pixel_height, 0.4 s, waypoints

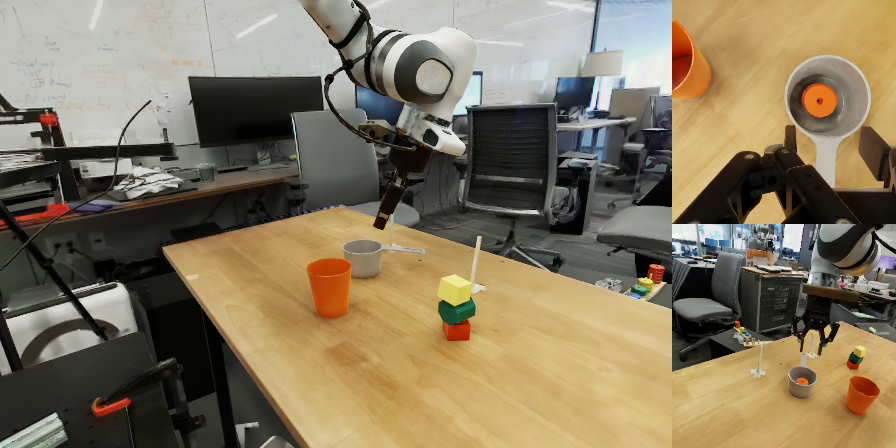R 79 215 699, -38 92 10, 21 -2 98, 52. Camera 337, -2 30 95, 100 5 0

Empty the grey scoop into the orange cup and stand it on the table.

R391225108503502522500
